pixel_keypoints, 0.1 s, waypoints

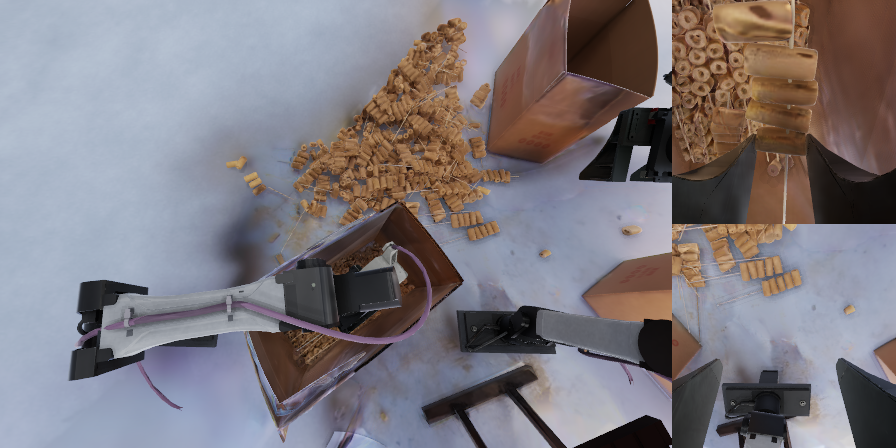R 469 -88 455, -1 -19 98, 100 2 1, 87. L 26 182 561, 34 30 89, 56 70 -44, 37. Camera 830, -1 -28 -96

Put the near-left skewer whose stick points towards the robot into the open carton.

R865423500 L489633602514645591502618581
